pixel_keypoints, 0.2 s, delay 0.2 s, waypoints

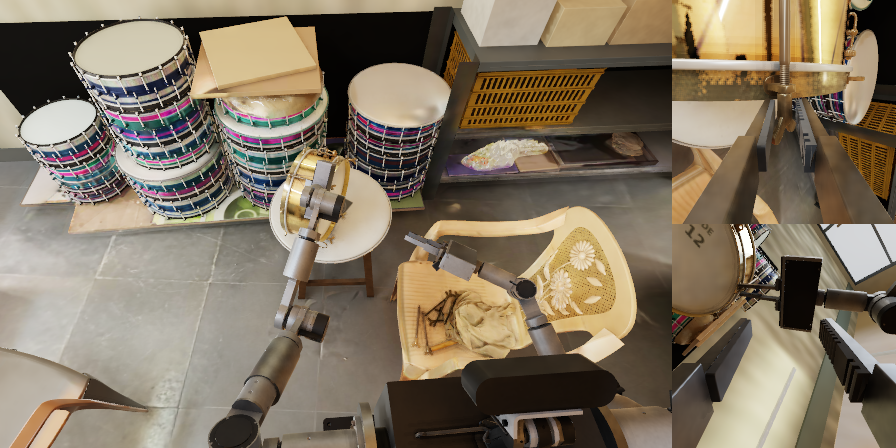R 204 36 1033, -87 -41 26, -35 16 -92, 43. L -23 -119 1198, 15 -18 97, 24 -95 -21, 15. Camera 1328, 1 -58 -81

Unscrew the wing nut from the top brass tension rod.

R617549500579507493570533507 L485449501494432500491452502
